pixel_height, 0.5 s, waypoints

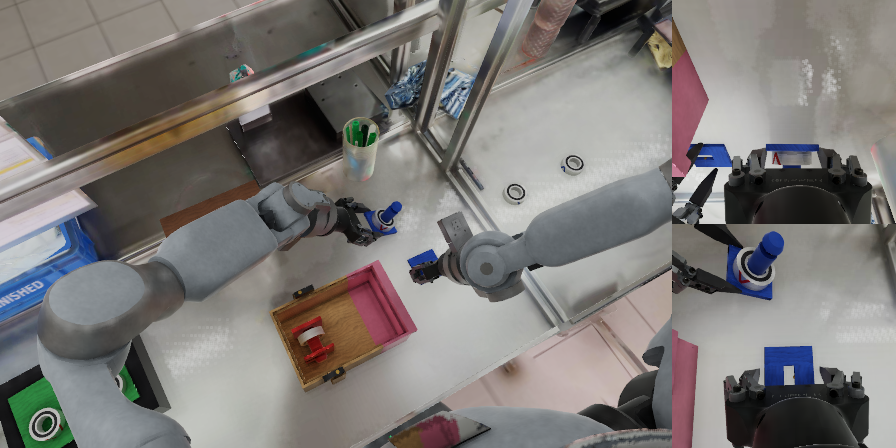R 196 977 334, -14 94 31, 91 0 42, 74. L 83 954 423, 59 76 27, -42 0 91, 62. Camera 988, 0 91 40, 100 0 0

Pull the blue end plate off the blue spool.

R429263027500500500501 L369229013500500501497
